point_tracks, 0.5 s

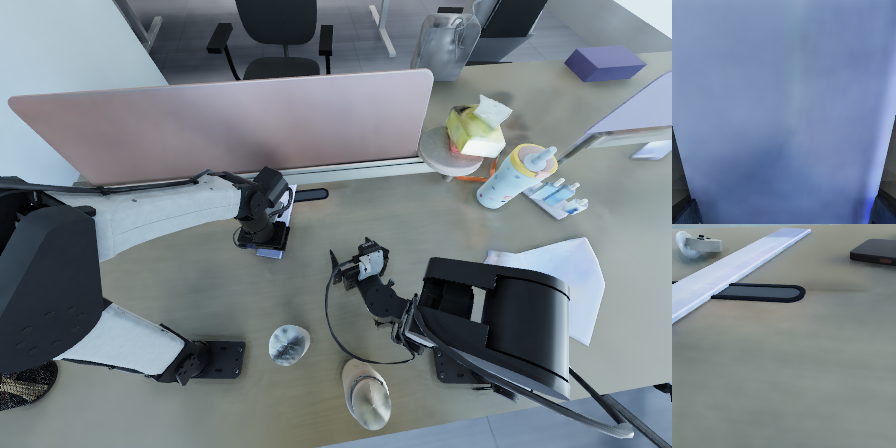R 37 63 559, -39 -73 57, 92 -31 23, 98. L -179 59 596, -4 47 88, 100 10 -1, 68. Camera 578, 1 -44 -90
0: (372.9, 290.7, 0.491)
1: (328.9, 256.5, 0.545)
2: (370.6, 241.0, 0.572)
10: (258.2, 225.4, 0.490)
11: (286.3, 247.2, 0.596)
12: (254.4, 244.0, 0.597)

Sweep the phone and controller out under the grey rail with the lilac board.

0: (373.0, 290.9, 0.491)
1: (328.8, 256.6, 0.545)
2: (370.6, 241.0, 0.572)
10: (291.2, 212.5, 0.496)
11: (313.9, 228.4, 0.611)
12: (285.1, 239.9, 0.596)
